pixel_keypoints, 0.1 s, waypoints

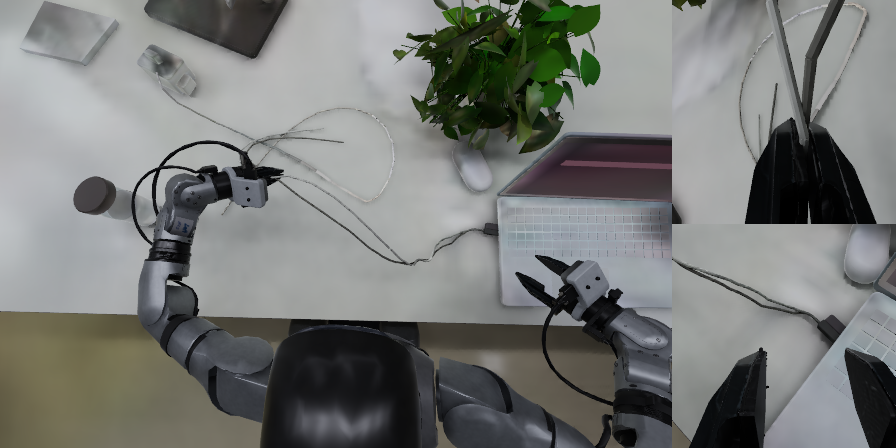R 355 80 574, -47 -50 73, 78 -63 8, 43. L -115 -100 629, 79 -28 55, 1 90 44, 3. Camera 732, -4 -17 -98

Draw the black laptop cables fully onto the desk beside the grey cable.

R764635500679584501707548502 L375461582427444589425433596
